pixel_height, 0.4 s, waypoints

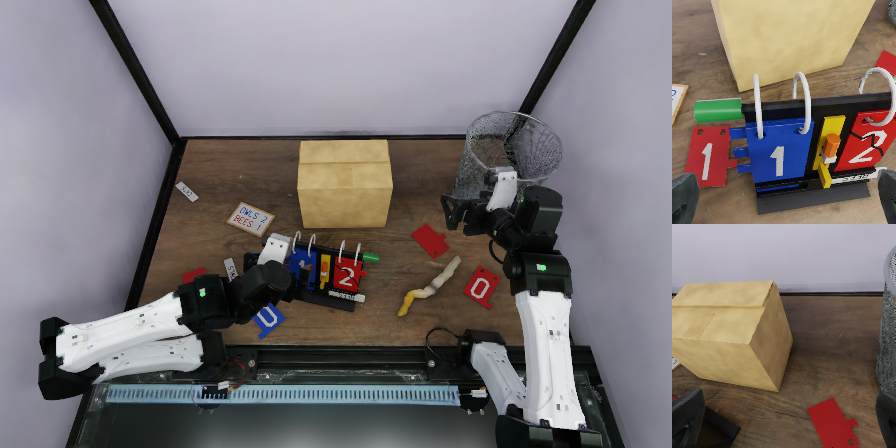R 263 636 447, -32 40 86, 94 22 25, 93. L -112 740 346, 34 60 73, 93 -11 -35, 93. Camera 959, -1 86 52, 100 1 0

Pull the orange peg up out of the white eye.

L305271192507487505481
